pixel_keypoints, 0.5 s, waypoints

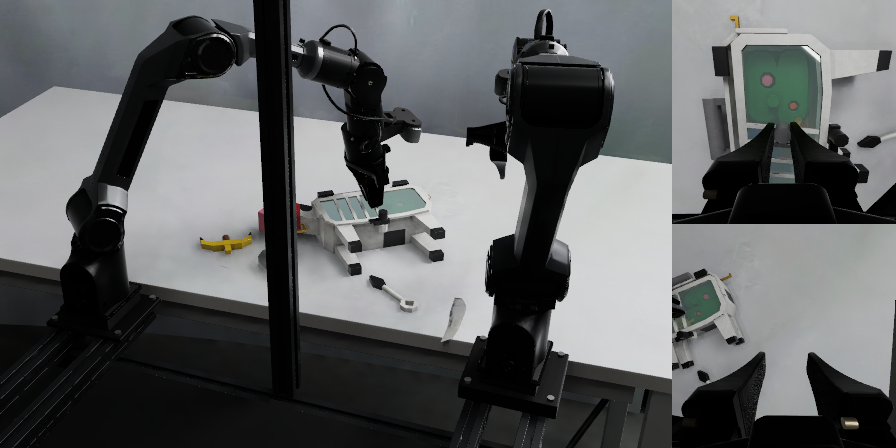R 269 -80 1285, 7 54 84, 99 7 -13, 44. L 61 -47 1447, 19 83 53, 29 47 -84, 16. Camera 740, 0 -87 -49

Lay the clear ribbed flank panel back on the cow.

R693339500663417500704420500 L523362500542469496532448504
